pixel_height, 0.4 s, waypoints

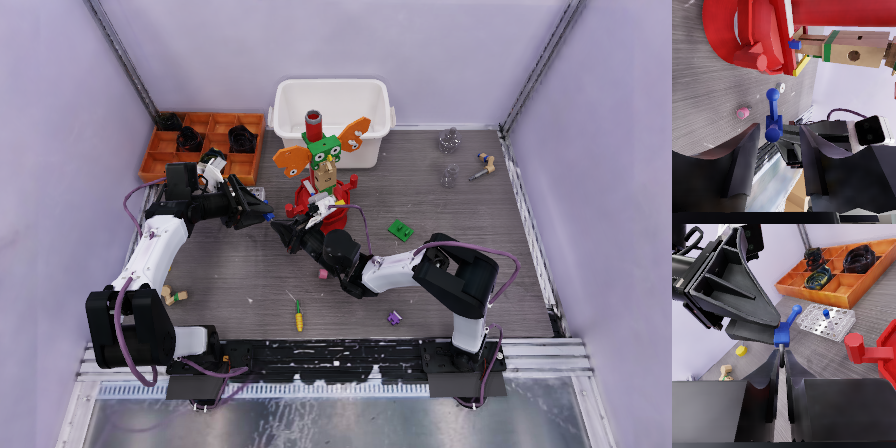R -136 781 447, -72 -8 69, 59 44 67, 6. L -170 768 469, 74 49 46, 50 -86 10, 41. Camera 968, 0 87 49, 100 0 0

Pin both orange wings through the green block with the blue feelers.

R277223187500500500494 L263211195500498502499
